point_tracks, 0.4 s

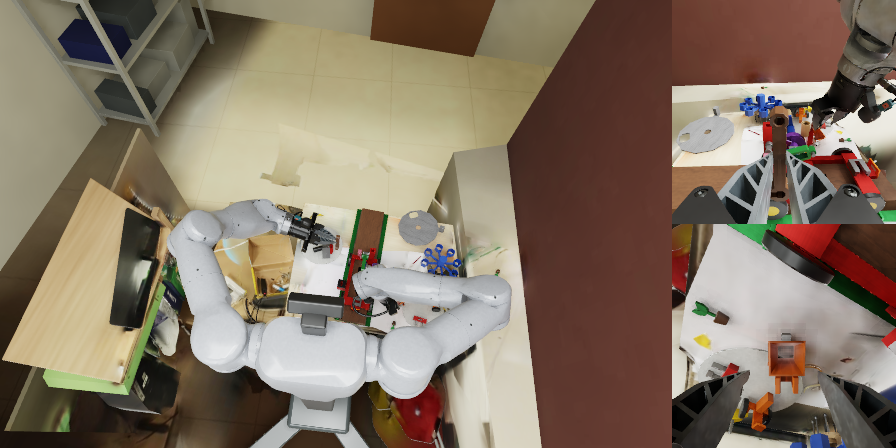R 194 253 1324, 37 35 86, -27 -85 46, 53. L -7 57 1301, 93 32 15, -22 85 -47, 9. Camera 1355, 2 -48 -88
0: (384.0, 291.4, 1.220)
1: (396.9, 308.6, 1.307)
2: (389.5, 288.5, 1.341)
10: (299.8, 229.7, 1.283)
11: (332.9, 245.1, 1.294)
12: (334.8, 237.4, 1.308)

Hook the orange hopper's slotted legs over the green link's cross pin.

0: (383.3, 292.0, 1.233)
1: (396.7, 307.5, 1.321)
2: (390.2, 290.3, 1.350)
10: (299.7, 229.7, 1.283)
11: (333.2, 243.8, 1.296)
12: (334.5, 238.6, 1.306)
